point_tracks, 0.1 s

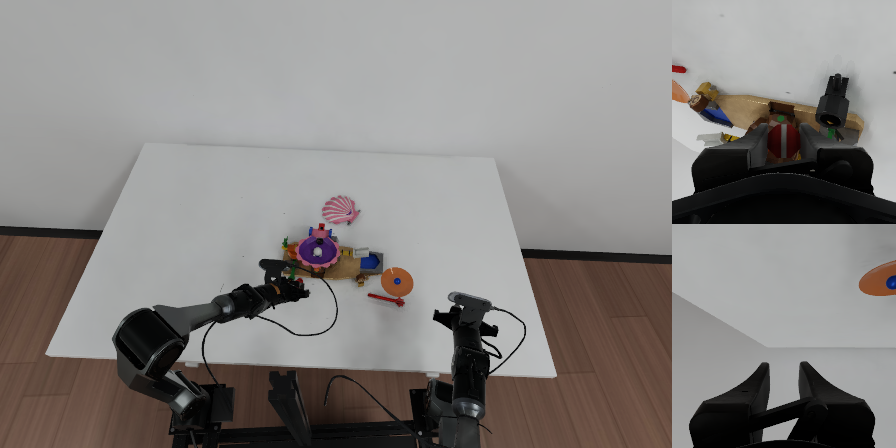R 320 210 933, 25 -30 92, -96 -22 19, 23. L -112 176 1040, 39 1 92, -92 -2 39, 25. Camera 1053, 3 -57 -82
0: (466.6, 334.8, 0.823)
1: (472.1, 309.8, 0.929)
2: (454.6, 305.2, 0.937)
10: (272.7, 293.8, 0.929)
11: (289.0, 285.9, 1.049)
12: (303.2, 287.4, 1.031)

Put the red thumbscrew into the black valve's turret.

0: (466.7, 334.8, 0.823)
1: (472.1, 309.8, 0.929)
2: (454.6, 305.2, 0.937)
10: (272.6, 282.7, 0.927)
11: (286.5, 287.2, 1.043)
12: (298.7, 280.4, 1.036)
